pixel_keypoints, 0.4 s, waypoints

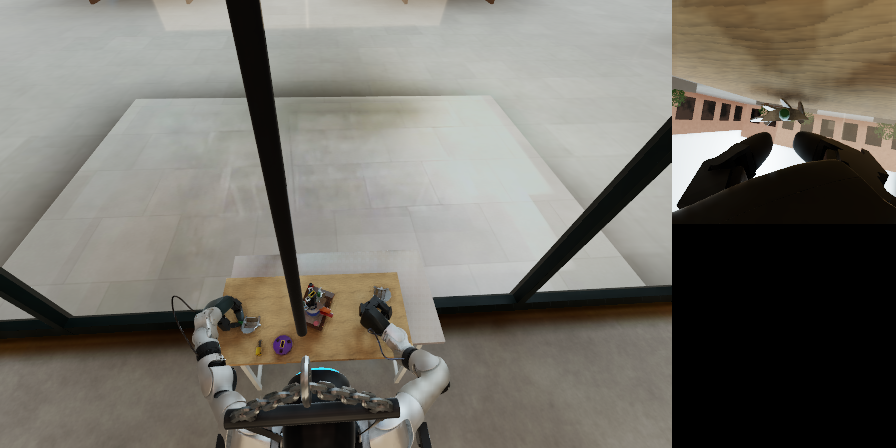R 139 261 1012, 30 -38 87, -95 -10 28, 19, tips -25 66 124, -25 92 122, -58 39 54. L -318 322 988, 48 73 49, 11 -60 79, 8, tips 12 74 122, 10 84 121, 46 35 50. Camera 1056, 1 -66 -75

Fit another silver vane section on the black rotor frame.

R534653502549618499535614503t500501500i500500500 L379610490404641488402648495
